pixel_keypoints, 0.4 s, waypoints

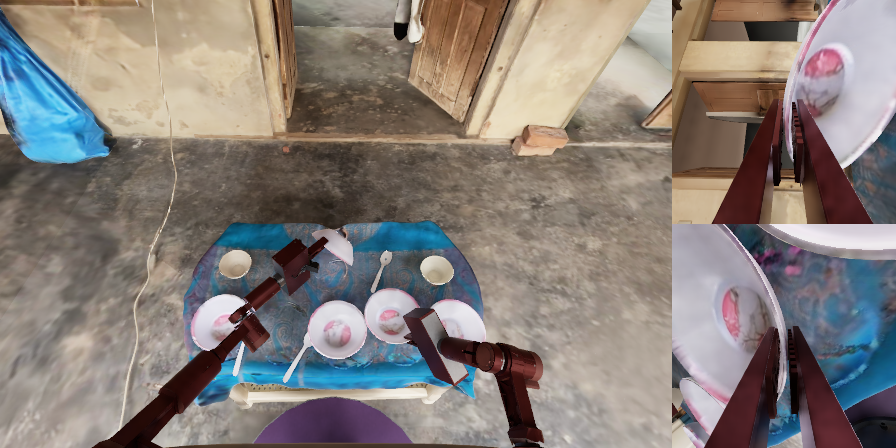R 198 304 850, -25 22 94, 46 88 -9, 5. L -38 55 924, 69 -57 45, -1 61 79, 5. Base. Camera 904, 1 -61 -79

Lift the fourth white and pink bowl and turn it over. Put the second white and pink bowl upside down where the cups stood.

R598679500573666500575675500 L450575494481548517482527485 B500500500
